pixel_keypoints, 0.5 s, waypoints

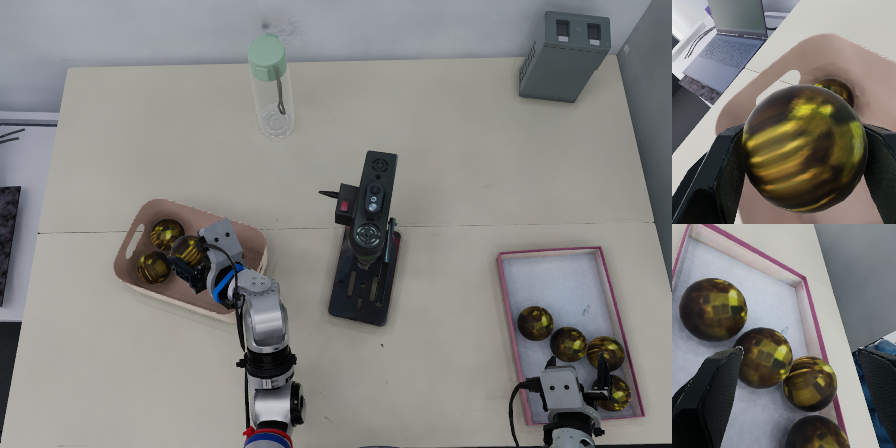R 376 214 967, 31 -67 67, 81 -18 -56, 68. L -236 45 993, -72 -35 59, 69 -38 62, 57. Camera 1079, 1 -39 -92

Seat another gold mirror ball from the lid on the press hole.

R734817509734725508794762504 L385571562359554567327577569
